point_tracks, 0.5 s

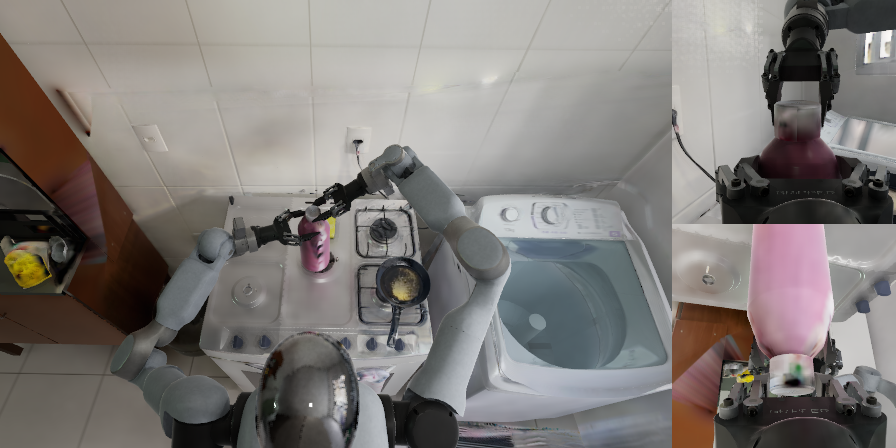R -67 -29 1100, -83 47 30, 26 80 -54, 44. L -68 -5 1136, 93 -24 29, 36 78 -51, 80. Camera 1190, 2 -56 -83
0: (347.2, 194.1, 1.064)
1: (311.1, 205.8, 1.117)
2: (316.0, 222.7, 1.083)
10: (276.0, 231.9, 1.101)
11: (319.5, 235.1, 1.110)
12: (308.7, 210.0, 1.161)

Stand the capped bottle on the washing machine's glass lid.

0: (348.2, 199.4, 1.060)
1: (313.3, 212.6, 1.110)
2: (313.9, 218.0, 1.099)
10: (275.9, 231.8, 1.102)
11: (317.1, 229.9, 1.122)
12: (310.6, 214.8, 1.153)
